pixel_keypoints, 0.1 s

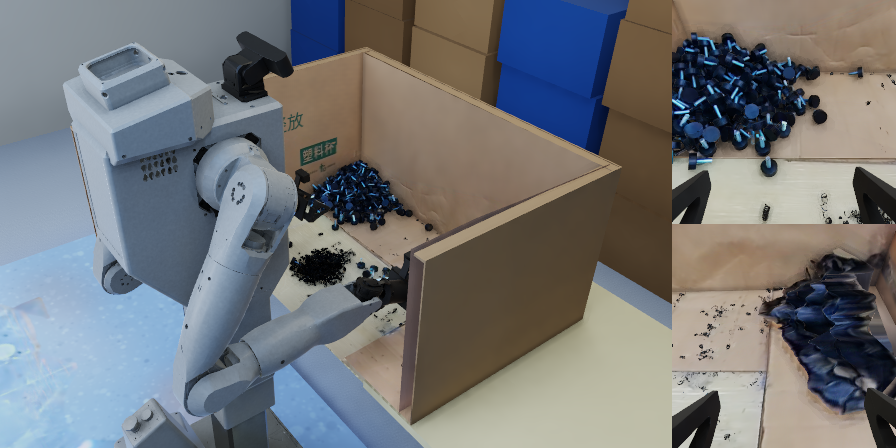R 226 165 1821, 74 -2 67, 60 47 -65, 89. L -58 -64 2158, 74 -4 67, 61 45 -65, 89. Camera 1305, 0 -83 -56

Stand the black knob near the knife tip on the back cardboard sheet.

L451472499493483498473459498
